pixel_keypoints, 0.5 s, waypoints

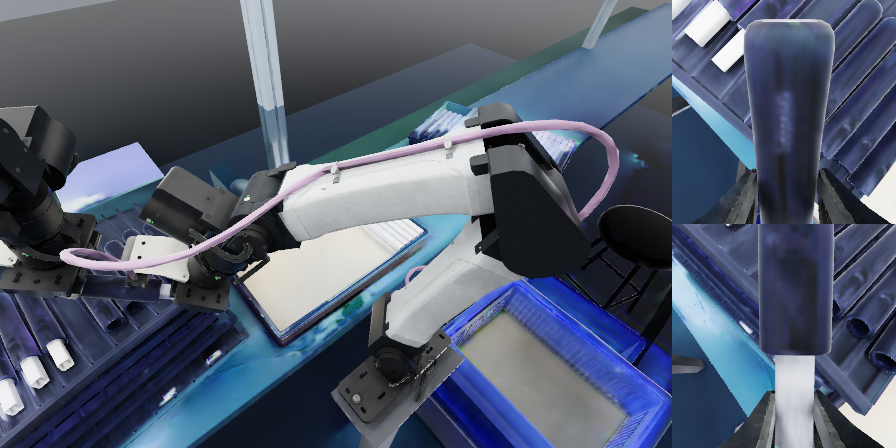R -220 99 531, -61 46 65, -5 -83 55, 17. L -349 76 485, -27 54 80, -5 -84 55, 30. Camera 755, 1 -68 -73

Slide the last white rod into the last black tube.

R400555511362632498369575521 L197513500240573485233594519
